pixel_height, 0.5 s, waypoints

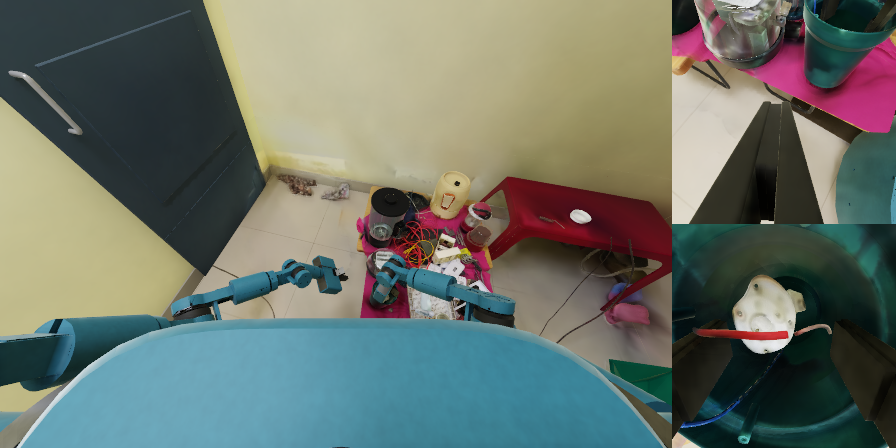R 208 992 355, 0 100 0, -60 0 -80, 59. L 34 918 394, 64 74 19, 27 1 -96, 0. Base. Camera 1095, 0 80 60, 100 0 0

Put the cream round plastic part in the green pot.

R385289149500500500499 L344278176500500500500 B500500500
